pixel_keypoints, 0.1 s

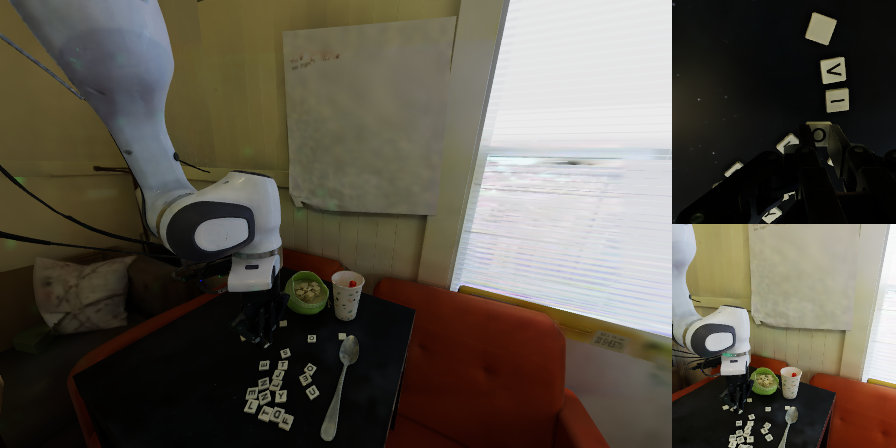R -154 247 452, -4 96 27, 56 -20 80, 17. Camera 410, 5 -96 -28

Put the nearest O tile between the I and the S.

R436602538435677551441667520
